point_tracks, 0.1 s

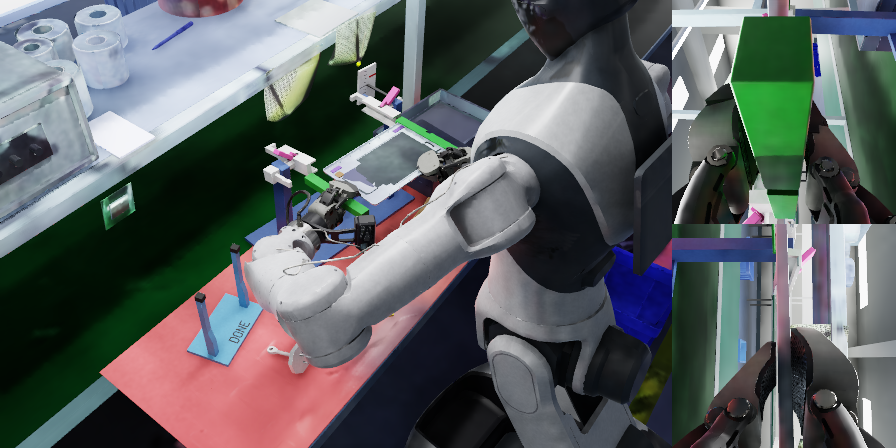R 179 -114 1329, -98 12 -13, 1 -71 -70, 7. L 26 -66 1289, 56 -59 58, 3 72 70, 14. Camera 1140, 0 -72 -69
0: (475.1, 163.9, 1.345)
1: (420.1, 175.0, 1.339)
2: (421.4, 164.9, 1.320)
10: (314.4, 226.6, 1.220)
11: (348.9, 198.0, 1.301)
12: (348.6, 185.6, 1.277)

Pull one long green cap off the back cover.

0: (475.7, 163.2, 1.348)
1: (420.9, 172.9, 1.340)
2: (421.8, 165.6, 1.326)
10: (312.6, 228.6, 1.217)
11: (346.8, 197.3, 1.294)
12: (346.6, 189.9, 1.280)
